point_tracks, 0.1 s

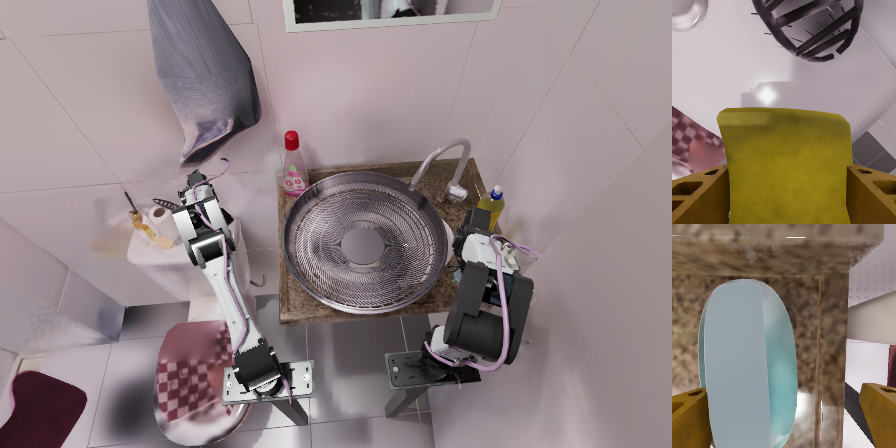R 360 143 946, 41 46 79, 13 83 -55, 82. L -388 26 1202, -13 44 89, 64 -65 42, 61. Camera 930, -1 -54 -84
0: (471.5, 262.5, 0.852)
1: (470.8, 262.5, 0.974)
2: (484.5, 298.9, 0.918)
10: (209.8, 215.0, 1.095)
11: (225.5, 224.1, 1.219)
12: (206.1, 240.5, 1.185)

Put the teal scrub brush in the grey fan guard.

0: (474.2, 266.1, 0.877)
1: (473.2, 263.9, 0.999)
2: (487.6, 299.8, 0.945)
10: (209.7, 215.1, 1.095)
11: (224.8, 224.8, 1.217)
12: (206.8, 239.9, 1.186)
